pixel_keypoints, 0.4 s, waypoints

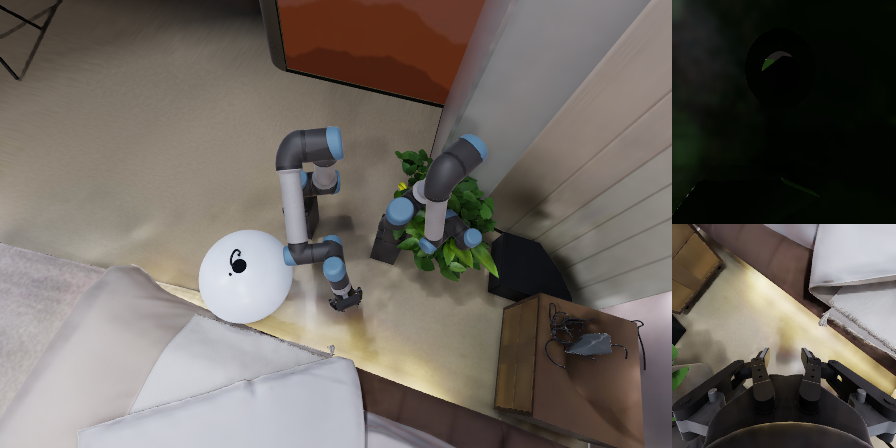R 55 335 1377, 22 64 73, -92 38 -5, 50. L 543 142 1705, -14 30 94, 27 -91 33, 12. Camera 1629, 0 -42 -91

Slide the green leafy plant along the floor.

R507600500520618500507626500 L614583455602585456601591458
